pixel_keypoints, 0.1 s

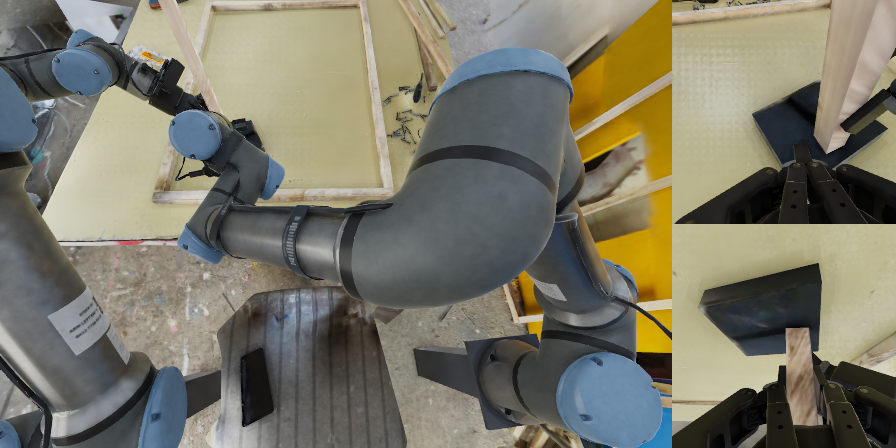R -291 -246 727, -22 -34 91, -96 23 -14, 25. L -315 -265 779, 74 36 57, -11 90 -43, 0. Camera 648, 5 -38 -93

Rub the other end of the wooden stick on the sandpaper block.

R385359502395355499388357504 L342320503386363502388355503
